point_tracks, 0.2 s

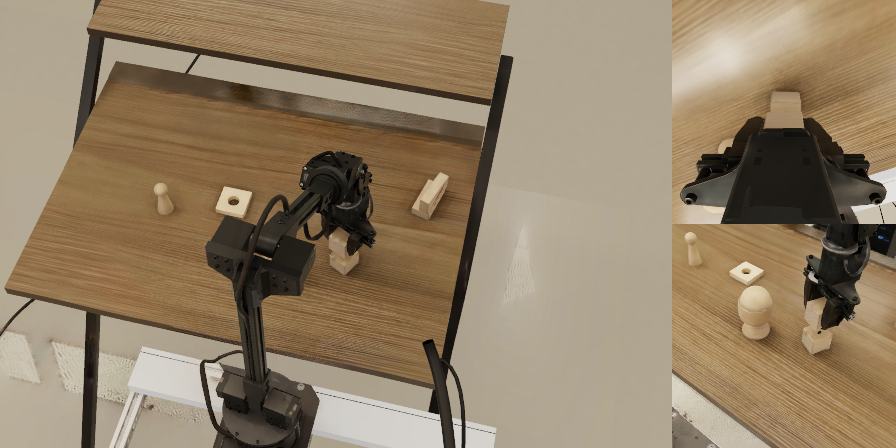R 12 20 1320, -2 57 82, 77 53 -35, 29. Camera 1182, 0 -55 -84
0: (346.4, 186.4, 1.222)
1: (330.8, 228.9, 1.329)
2: (357.9, 247.6, 1.311)

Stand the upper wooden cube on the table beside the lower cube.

0: (351.3, 172.5, 1.207)
1: (344.6, 220.2, 1.311)
2: (355.7, 227.8, 1.304)
